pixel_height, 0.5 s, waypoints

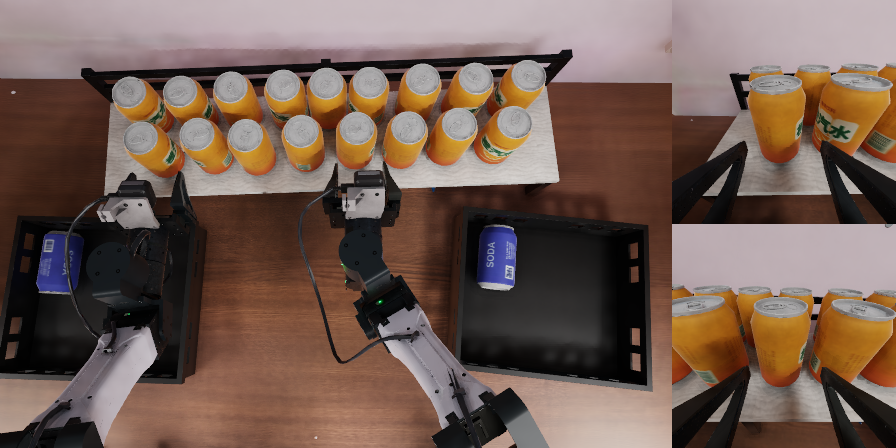R 31 686 223, -2 19 98, 100 -3 2, 74. L -300 682 209, -2 17 99, 100 0 2, 75. Camera 849, -1 98 19, 100 1 0

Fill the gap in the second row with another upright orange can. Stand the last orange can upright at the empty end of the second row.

R377194215503501503500 L143206214503500501499
